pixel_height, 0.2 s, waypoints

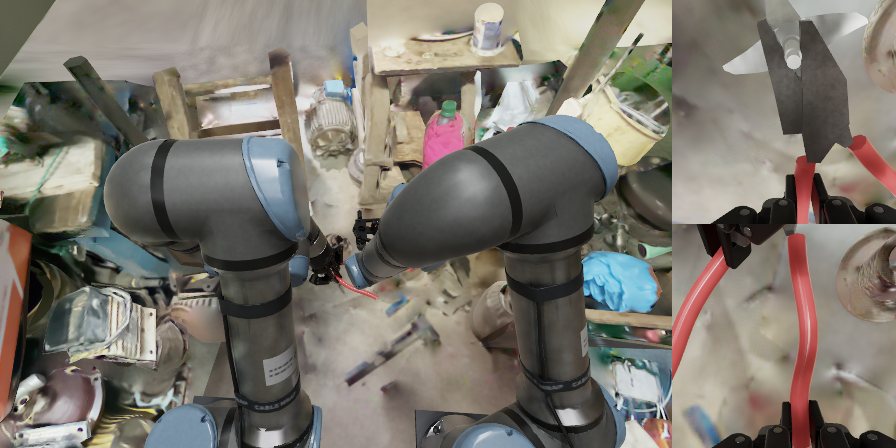R 79 1000 426, -16 98 -7, -2 7 100, 15. L -42 996 376, 31 94 -16, 55 -5 83, 14. Camera 1102, -4 87 48, 100 4 0

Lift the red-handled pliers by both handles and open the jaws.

R396247122500520501485 L353255128501520500486
